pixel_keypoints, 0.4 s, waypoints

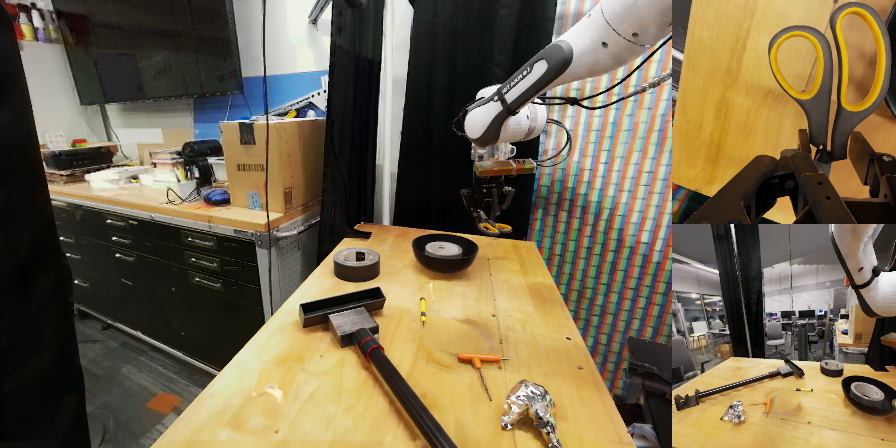R 416 -10 946, 8 95 31, -99 5 11, 35. Camera 420, -4 -95 -32

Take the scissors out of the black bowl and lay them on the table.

R664473529663534531655533526
